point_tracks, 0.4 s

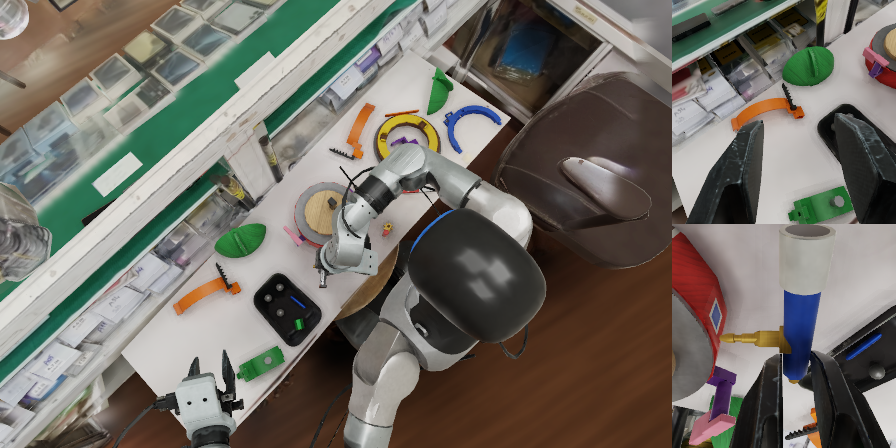R -28 89 857, -26 27 93, -6 95 -30, 13. L -194 212 631, -21 -67 71, 98 -17 13, 36. Camera 919, 0 -24 -97
0: (338.2, 254.8, 0.746)
1: (323.5, 258.6, 0.862)
2: (322.4, 274.2, 0.852)
10: (210.5, 441.8, 0.547)
11: (229.2, 356.6, 0.635)
12: (192.2, 364.4, 0.628)

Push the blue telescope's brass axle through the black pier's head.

0: (329.3, 196.5, 0.717)
1: (309.4, 223.0, 0.820)
2: (304.9, 230.1, 0.808)
10: (236.9, 377.8, 0.598)
11: (248.9, 303.4, 0.675)
12: (220.7, 302.1, 0.655)
